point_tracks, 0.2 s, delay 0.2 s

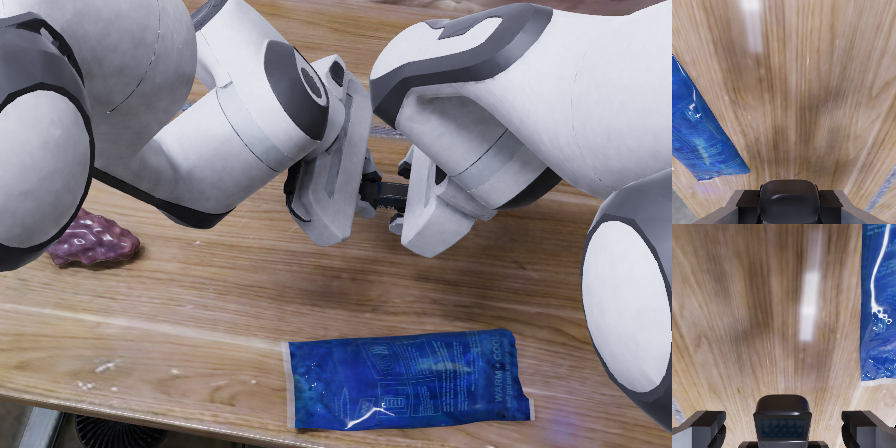R 76 -32 927, -49 43 75, -16 81 -57, 65. L 37 -36 934, 57 54 61, 17 -81 56, 29. Camera 884, 0 -58 -82
0: (470.3, 140.5, 0.837)
1: (408.4, 166.1, 0.952)
2: (399.8, 225.5, 0.903)
10: (305.9, 126.5, 0.860)
11: (372.0, 175.4, 0.948)
12: (365.8, 209.3, 0.920)

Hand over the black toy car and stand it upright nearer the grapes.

0: (509.2, 111.6, 0.793)
1: (439.4, 142.3, 0.907)
2: (432.1, 203.0, 0.859)
10: (291.8, 122.5, 0.879)
11: (356.1, 180.6, 0.958)
12: (353.4, 194.2, 0.947)
